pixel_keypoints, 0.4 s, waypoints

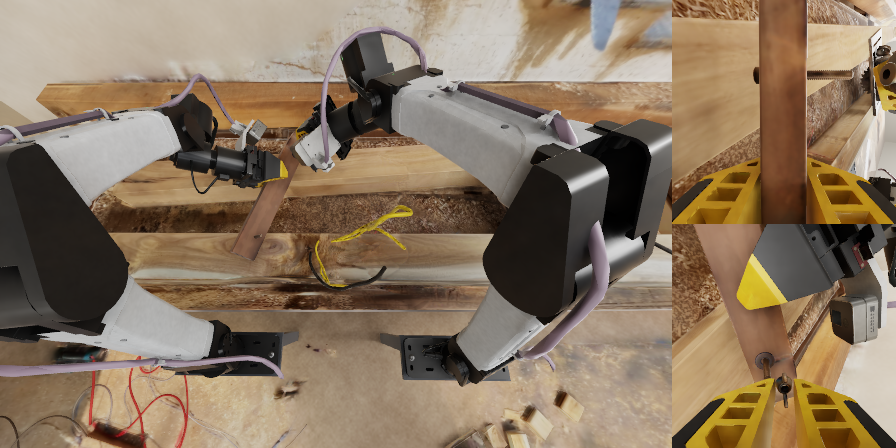R -65 -171 485, -77 10 63, -52 -67 -54, 11. L -125 -109 517, 79 8 61, 62 -12 -78, 21. Camera 553, -1 -40 -92

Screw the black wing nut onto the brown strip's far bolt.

R509358558469395546465383560 L386408500446425516443429485
